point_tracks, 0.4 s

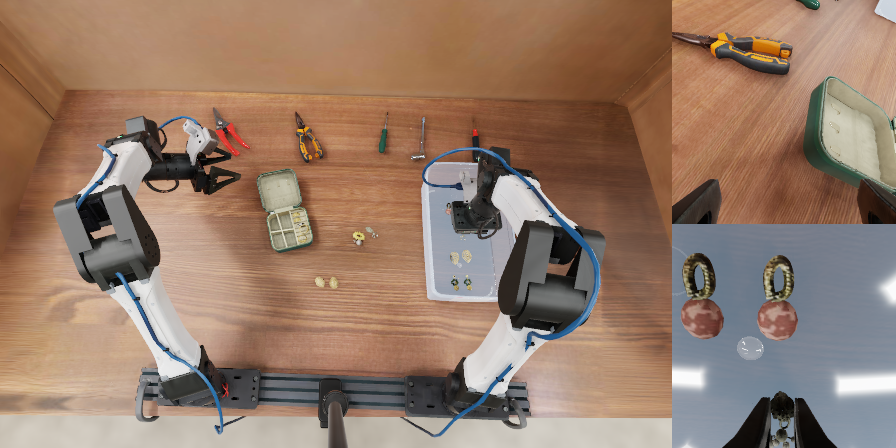R 306 10 901, 0 34 94, 100 0 0, 13. L -245 -133 874, 82 -10 56, 44 74 -51, 68. Camera 857, 0 -37 -93
0: (482.2, 209.3, 0.788)
1: (457.2, 228.3, 0.901)
2: (470.9, 228.3, 0.901)
10: (175.3, 167.2, 0.806)
11: (236.1, 179.5, 0.851)
12: (224.8, 154.1, 0.896)

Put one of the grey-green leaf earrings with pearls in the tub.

0: (482.3, 209.2, 0.787)
1: (454.2, 228.2, 0.900)
2: (474.2, 228.1, 0.900)
10: (175.3, 167.0, 0.806)
11: (236.1, 179.4, 0.851)
12: (224.8, 153.9, 0.896)
